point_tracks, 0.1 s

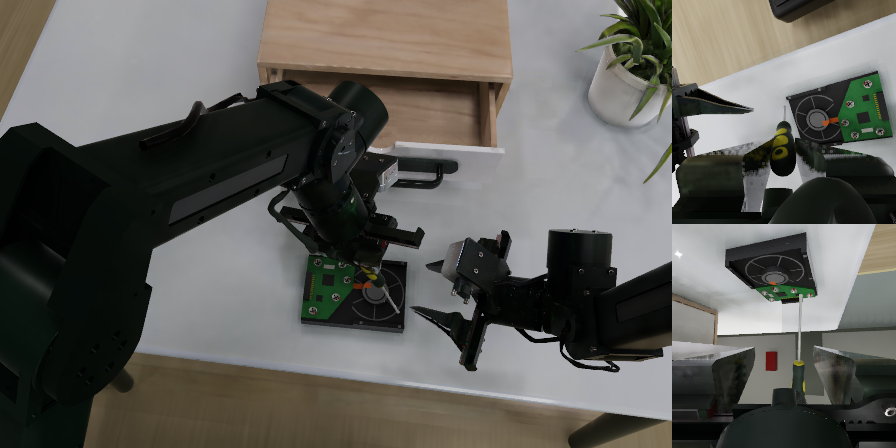R 114 81 723, -82 -8 57, -37 83 -42, 57. L 37 47 679, 35 56 75, -84 -18 52, 19. Camera 817, 1 -44 -90
0: (524.8, 303.9, 0.655)
1: (437.3, 262.3, 0.739)
2: (418.4, 316.8, 0.707)
10: (331.1, 203.8, 0.589)
11: (353.1, 261.0, 0.689)
12: (382.1, 268.2, 0.669)

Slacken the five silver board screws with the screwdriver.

0: (512.5, 298.4, 0.684)
1: (430.9, 263.1, 0.774)
2: (413.8, 316.5, 0.741)
10: (330.5, 203.2, 0.585)
11: (353.2, 260.4, 0.684)
12: (368.2, 264.7, 0.675)
